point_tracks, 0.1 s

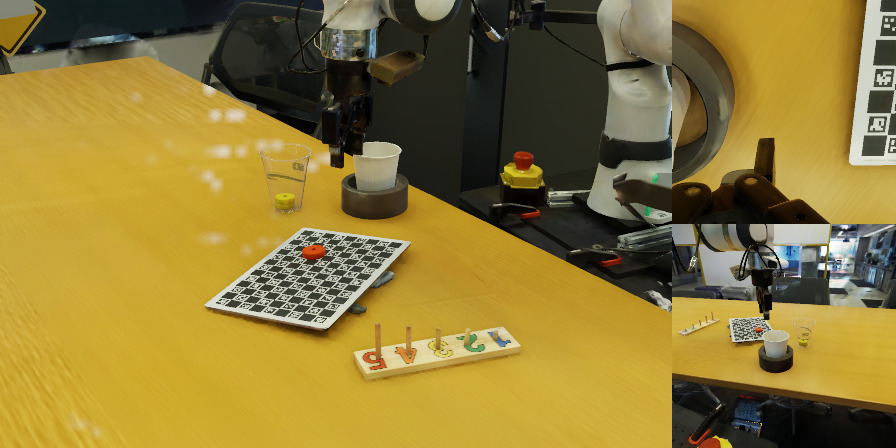R 19 -109 1442, -1 92 38, -44 34 -83, 68. Camera 614, 0 -92 -40
0: (348.5, 86.7, 1.396)
1: (358.4, 151.1, 1.478)
2: (335.7, 165.8, 1.405)

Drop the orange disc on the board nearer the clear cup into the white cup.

0: (335.2, 100.2, 1.361)
1: (347.8, 164.3, 1.444)
2: (323.1, 181.3, 1.373)
